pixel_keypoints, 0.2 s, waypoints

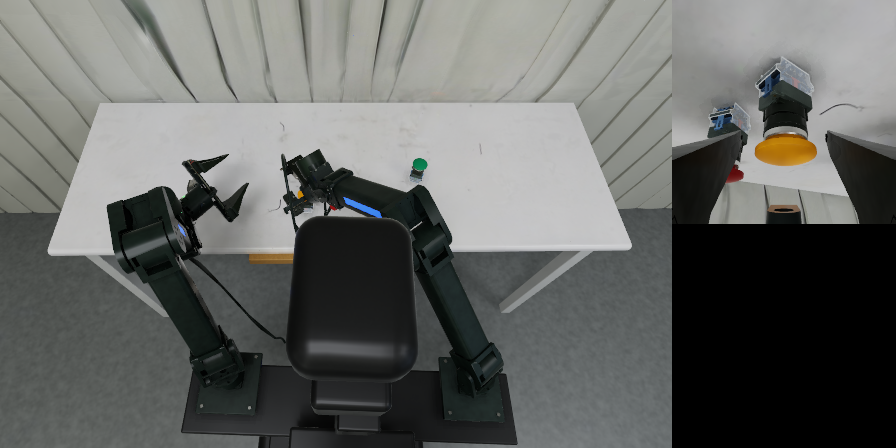R -83 -77 1080, -36 0 93, -79 52 -31, 66. L -237 -121 945, 66 -66 37, 43 73 54, 83. Camera 974, 2 -48 -88

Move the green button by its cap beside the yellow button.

R484442475486433480454462475 L359472500412450502386394498
